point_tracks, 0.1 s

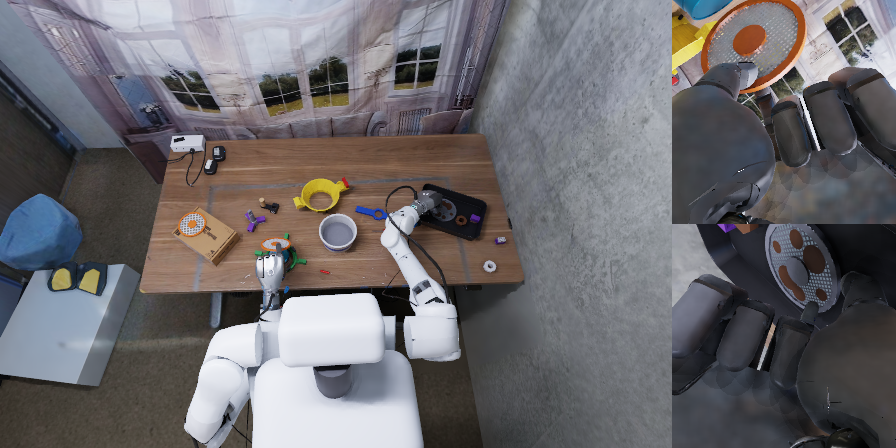R 391 -63 1500, 53 43 73, -61 79 -2, 32, tips -51 -146 231, -49 -187 232, -17 -148 130, 6 -146 128, 25 -145 122. L -200 86 1294, -22 -45 86, -29 -82 -50, 0, tips -67 164 211, -73 169 215, -37 148 124, -17 150 123, 3 155 118. Camera 1335, -1 -46 -89
0: (420.4, 194.6, 1.412)
1: (434.7, 203.7, 1.500)
2: (427.1, 213.7, 1.499)
3: (-0.051, -0.146, 0.231)
4: (-0.049, -0.187, 0.232)
5: (-0.017, -0.148, 0.130)
6: (0.006, -0.146, 0.128)
7: (0.025, -0.145, 0.122)
10: (283.0, 266.9, 1.190)
11: (278.7, 246.1, 1.289)
12: (280.7, 250.5, 1.299)
13: (-0.067, 0.164, 0.211)
14: (-0.073, 0.169, 0.215)
15: (-0.037, 0.148, 0.124)
16: (-0.017, 0.150, 0.123)
17: (0.003, 0.155, 0.118)

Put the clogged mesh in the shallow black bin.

0: (419.0, 190.9, 1.391)
1: (433.7, 199.9, 1.480)
2: (425.4, 210.4, 1.479)
10: (283.2, 268.9, 1.197)
11: (279.1, 248.2, 1.296)
12: (281.1, 252.6, 1.306)
13: (-0.067, 0.163, 0.211)
14: (-0.073, 0.170, 0.215)
